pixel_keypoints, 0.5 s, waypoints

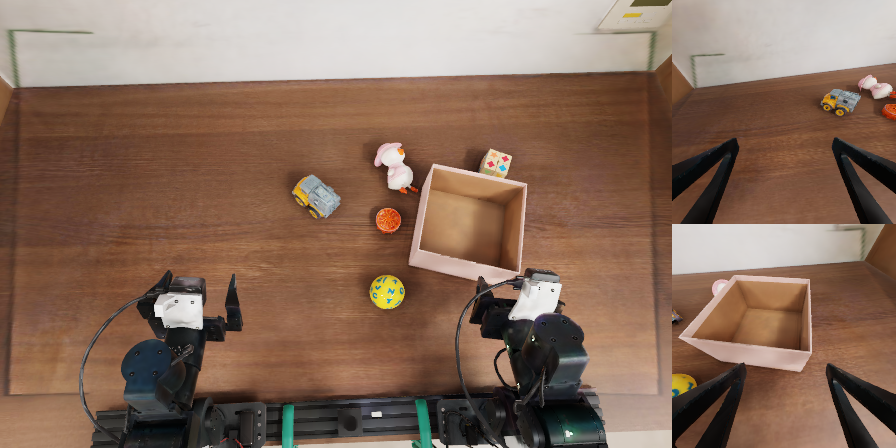R 291 107 682, 8 -60 79, 99 10 -3, 84. L -219 91 647, 0 -78 63, 99 6 8, 99. Camera 794, 0 -36 -93

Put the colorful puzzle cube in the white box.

R714612409655530436720547434
